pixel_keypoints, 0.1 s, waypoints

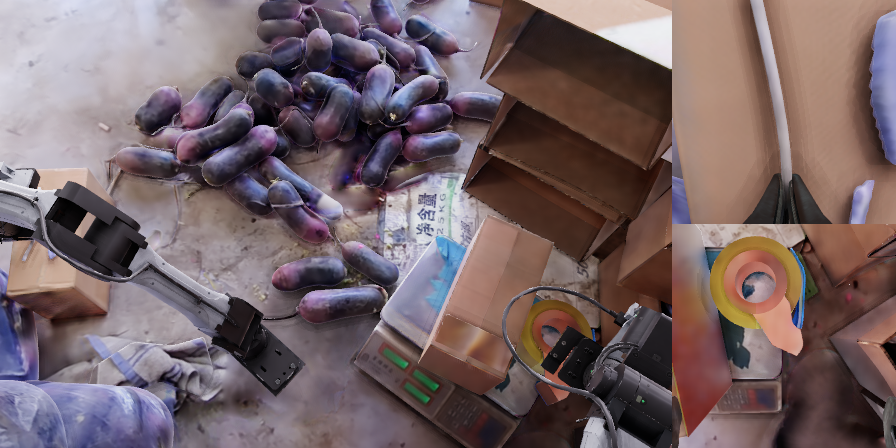R 369 211 843, 24 10 97, 80 54 -26, 97. L -573 8 1125, 1 18 98, 100 -5 0, 5. Camera 1213, 0 -42 -91

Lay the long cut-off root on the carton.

R775741500719682501796760500 L166488497206505498196506498
